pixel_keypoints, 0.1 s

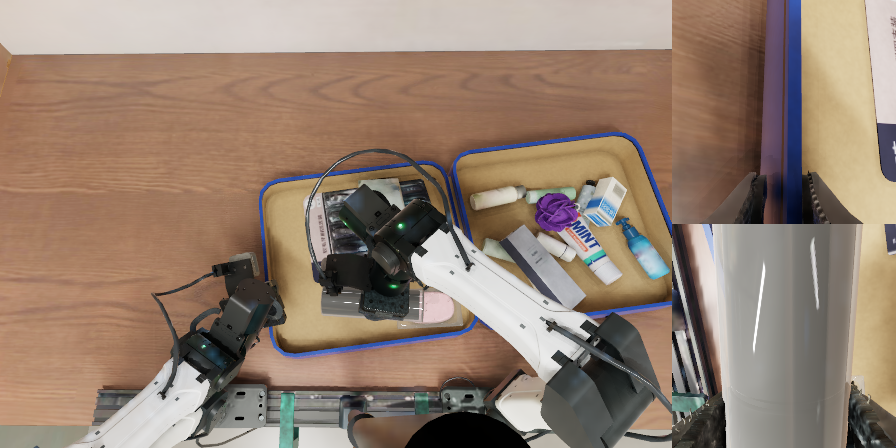R 61 125 774, -16 52 84, 12 -84 54, 47. L -126 118 885, 18 -35 92, 93 -24 -27, 15. Camera 914, -2 -34 -94

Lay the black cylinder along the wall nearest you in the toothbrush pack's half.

R537584539521663527518613524 L410647500439593501426597499
